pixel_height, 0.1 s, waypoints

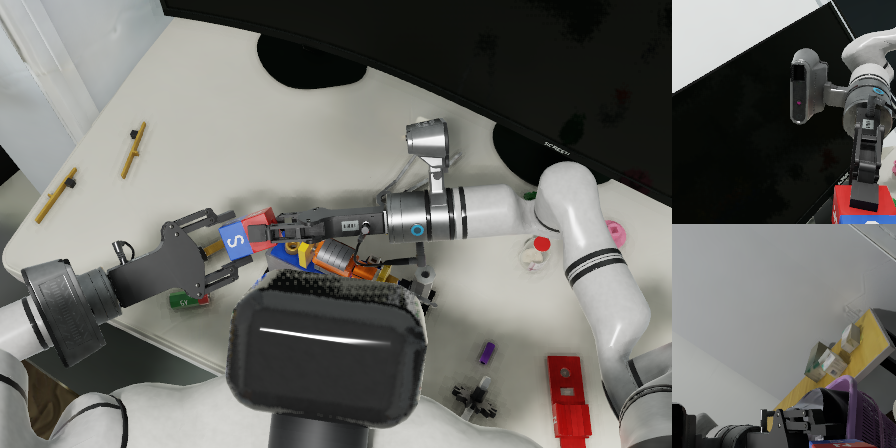R -80 726 334, -99 12 -3, 9 80 59, 39. L -118 732 323, 86 15 49, 34 54 -77, 47. Camera 981, 0 91 42, 100 0 0

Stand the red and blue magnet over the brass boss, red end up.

R264228256500500500461 L186264248500500500500
